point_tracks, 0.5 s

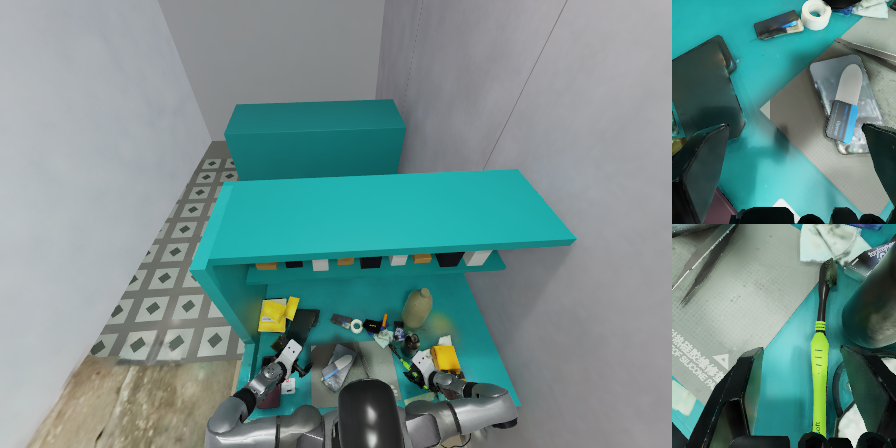R 263 512 960, -46 16 87, 73 -50 47, 48. L -115 447 917, 49 5 87, 75 48 -45, 81. Camera 1131, -1 -67 -74
0: (436.3, 379.7, 0.855)
1: (404.1, 375.2, 0.944)
2: (415.4, 361.0, 0.976)
10: (278.1, 370.7, 0.813)
11: (312.7, 366.2, 0.894)
12: (292.1, 345.5, 0.940)

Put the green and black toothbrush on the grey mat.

0: (443.0, 385.5, 0.840)
1: (411.1, 378.2, 0.936)
2: (424.2, 365.4, 0.963)
10: (278.0, 370.7, 0.813)
11: (312.7, 366.3, 0.894)
12: (291.9, 345.4, 0.940)
